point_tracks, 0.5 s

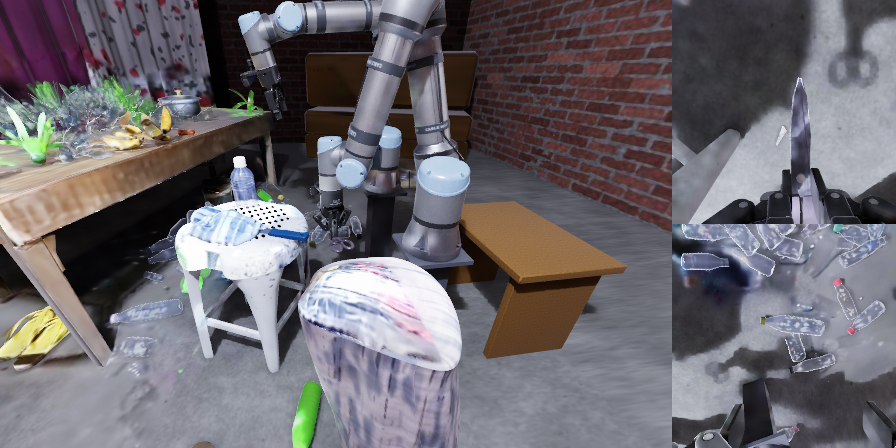R -207 -422 1110, 23 76 60, 10 -64 77, 88. L -10 39 987, 3 91 41, 90 -20 38, 18. Camera 778, 0 -88 -47
0: (271.1, 82.1, 1.038)
1: (279.1, 120.0, 1.069)
2: (285.7, 110.4, 1.151)
10: (331.8, 202.3, 0.939)
11: (338.2, 234.0, 0.994)
12: (328.2, 236.4, 0.980)

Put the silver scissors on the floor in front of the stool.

0: (271.1, 82.0, 1.038)
1: (279.0, 119.9, 1.069)
2: (285.7, 110.3, 1.151)
10: (340.7, 248.9, 1.042)
11: (342.9, 274.8, 1.102)
12: (338.1, 276.0, 1.095)
